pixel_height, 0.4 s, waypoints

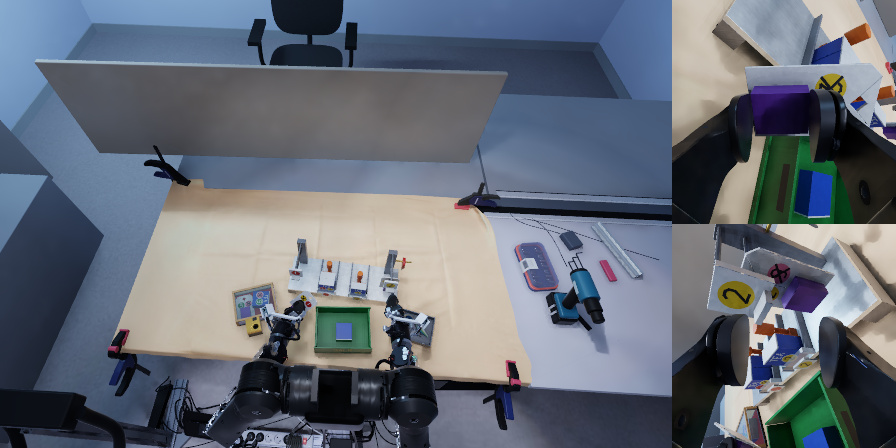R 194 1119 450, 1 28 96, 41 87 -26, 46. L -115 1166 453, 22 40 89, 66 -73 17, 37. Camera 1255, 1 83 55, 100 -1 0

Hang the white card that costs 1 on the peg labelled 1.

R394303136500500500501 L292308071499446463489
